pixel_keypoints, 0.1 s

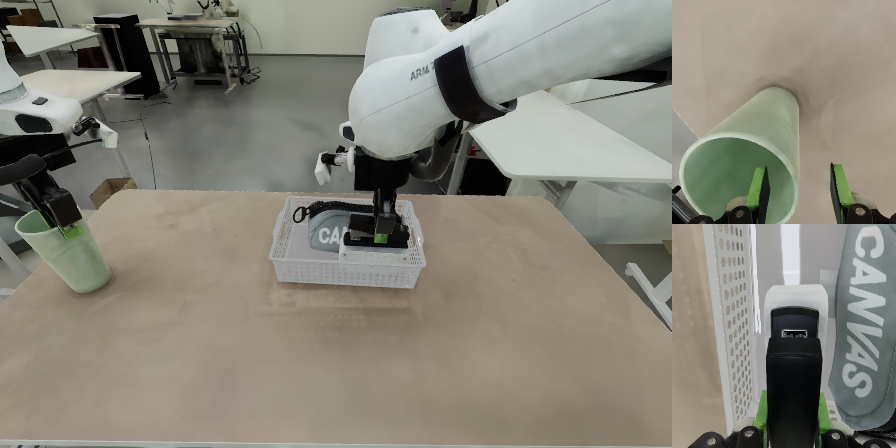R 83 14 591, -1 78 62, 6 -62 78, 28. L -441 5 508, -8 75 66, 85 40 -35, 43. Camera 485, 2 -78 -63

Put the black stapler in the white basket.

R551431505544532492542497518 L191413512244521509222497511
